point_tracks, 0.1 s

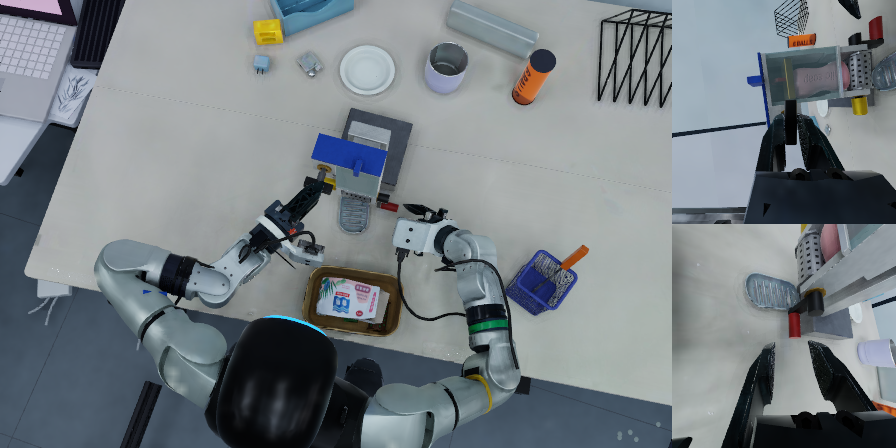R 124 -13 1124, -54 -35 76, 23 -94 -26, 35. L -28 -54 993, 68 -68 27, -11 27 96, 12. Camera 1130, 0 -28 -96
0: (450.9, 241.7, 1.032)
1: (401.3, 231.2, 1.131)
2: (409.4, 202.3, 1.116)
10: (264.4, 241.6, 0.961)
11: (317.8, 192.8, 1.008)
12: (319.4, 186.4, 0.977)

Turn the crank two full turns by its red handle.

0: (450.9, 241.8, 1.032)
1: (401.2, 231.5, 1.131)
2: (409.5, 202.0, 1.116)
10: (264.4, 241.7, 0.961)
11: (318.1, 191.6, 1.002)
12: (319.1, 187.6, 0.983)
